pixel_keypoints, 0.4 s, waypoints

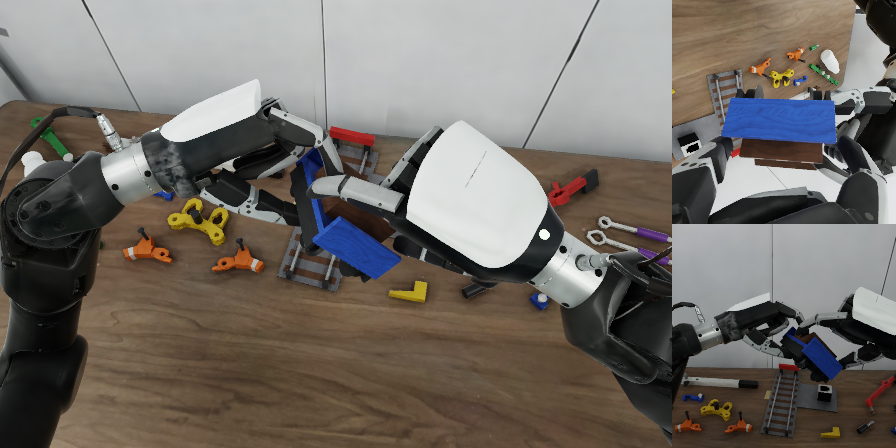R 22 0 460, -55 1 84, -75 -45 -49, 88, tips -15 97 180, -12 210 172, -12 129 110, -34 125 105, -51 127 109. L -16 -22 475, 71 69 15, 69 -63 -36, 30, tips 53 130 170, 49 182 163, 41 132 105, 62 128 97, 78 128 96. Camera 759, -1 -47 -88

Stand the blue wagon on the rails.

R617497526559537517475458525t500500500i500500500 L385322500491454511476476489t500500500
